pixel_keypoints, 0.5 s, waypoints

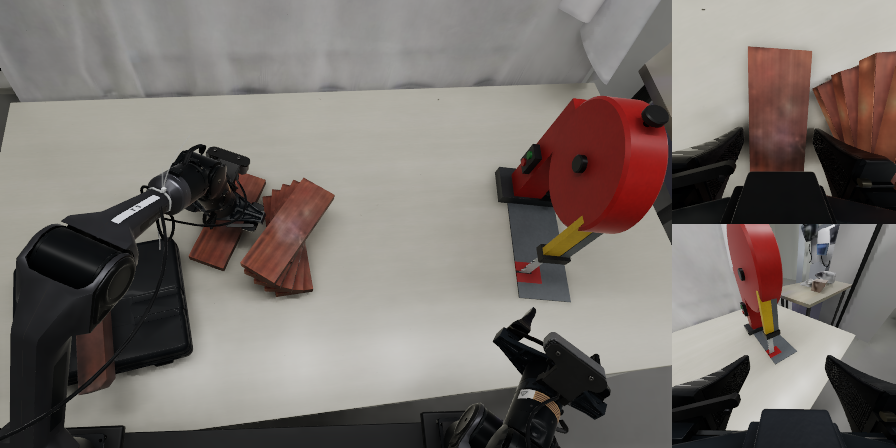R 332 171 707, 55 -48 69, 78 60 -20, 100. L -209 -18 937, -1 26 96, 94 32 -8, 91. Camera 869, 10 -44 -89

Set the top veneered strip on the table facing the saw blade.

R702760501687634500758710500 L381457500412495502379478499
